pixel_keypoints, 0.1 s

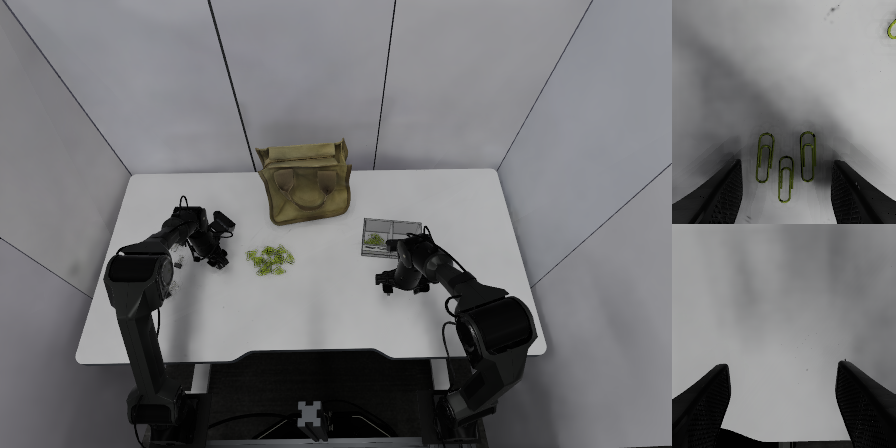R 165 165 997, 0 52 86, 100 -1 0, 60. L -343 100 1124, 0 52 85, 77 54 -34, 48. Camera 1030, 0 -51 -86

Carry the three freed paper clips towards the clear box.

R573568500549598500583597500 L368522503387562503373545501
